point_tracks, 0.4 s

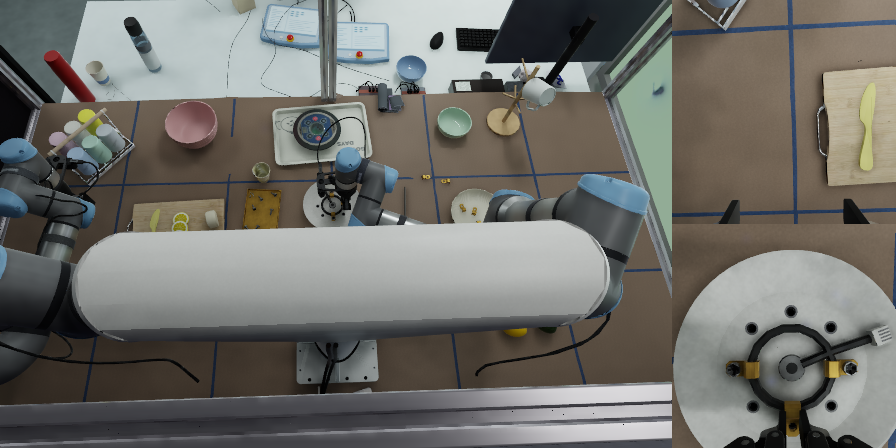R 33 -80 1526, -1 37 93, -6 -93 37, 15. L -820 -33 1323, -3 49 87, 100 1 2, 88. Camera 1438, 1 -37 -93
0: (345.9, 187.3, 1.414)
1: (345.4, 206.4, 1.519)
2: (344.7, 197.9, 1.532)
10: (56.8, 192.8, 1.218)
11: (95.0, 214.0, 1.324)
12: (60.7, 213.5, 1.321)

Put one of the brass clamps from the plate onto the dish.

0: (346.0, 187.3, 1.414)
1: (345.6, 208.3, 1.517)
2: (344.7, 196.0, 1.535)
